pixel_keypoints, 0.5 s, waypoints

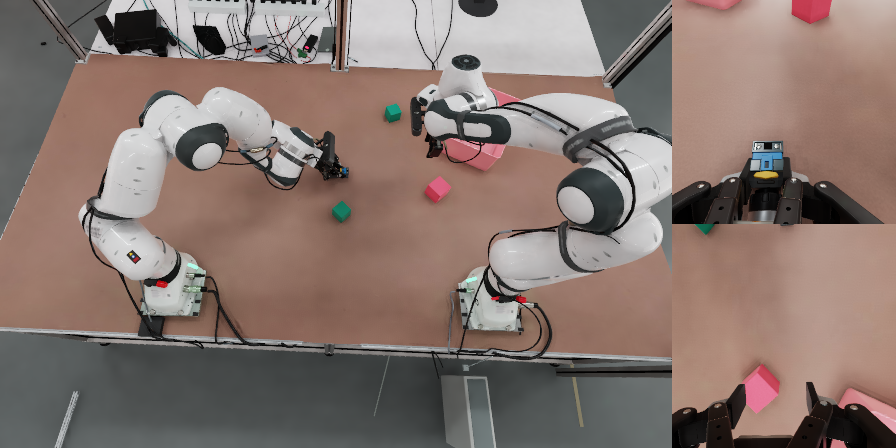R 311 -254 1178, -2 39 92, 2 -92 39, 62. L 24 -200 1366, 69 30 66, -2 92 -40, 29. Camera 1199, 2 -39 -92

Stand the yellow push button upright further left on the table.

R603352500593404498591370502 L472380431490409450491403442
